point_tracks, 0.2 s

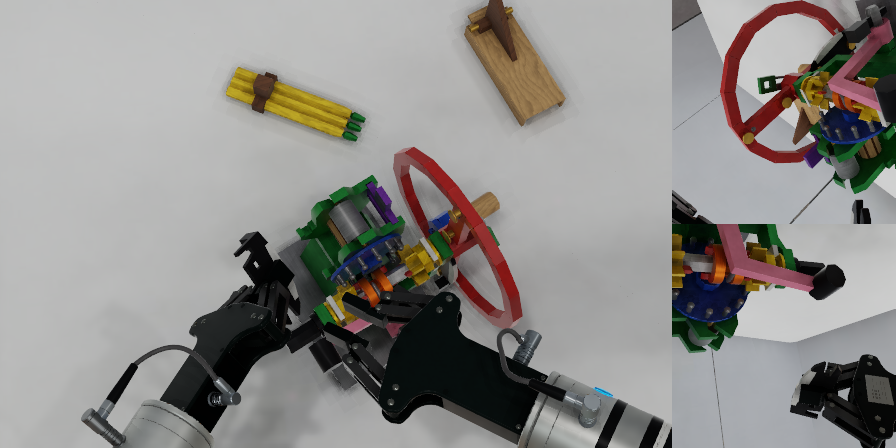R 11 67 684, -85 -38 35, -50 79 -36, 17. L -46 40 754, 45 -71 54, -67 13 73, 4. Camera 935, 0 -27 -96
0: (515.1, 402.0, 0.641)
1: (365.2, 300.9, 0.690)
2: (338.1, 346.1, 0.677)
10: (189.4, 408.5, 0.690)
11: (264.6, 278.8, 0.763)
12: (284.4, 275.7, 0.745)

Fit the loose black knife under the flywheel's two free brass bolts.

0: (515.7, 400.5, 0.641)
1: (365.3, 299.9, 0.690)
2: (338.3, 345.4, 0.677)
10: (169.7, 416.9, 0.700)
11: (249.9, 280.2, 0.761)
12: (269.2, 284.0, 0.748)
